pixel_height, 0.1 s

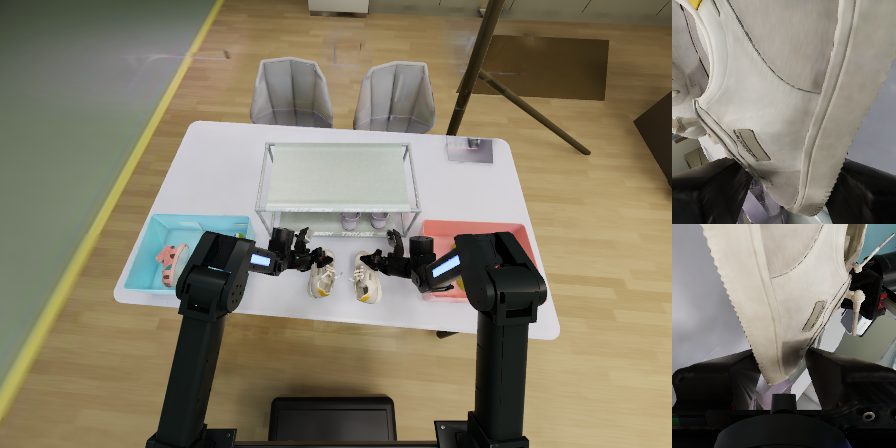R 93 777 267, -76 55 35, -60 -80 -5, 35. L -31 820 281, 75 64 19, -66 75 8, 41. Camera 859, 0 89 45, 100 0 0

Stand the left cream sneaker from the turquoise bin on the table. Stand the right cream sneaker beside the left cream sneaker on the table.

R366261082500500500465 L327260039501501497459
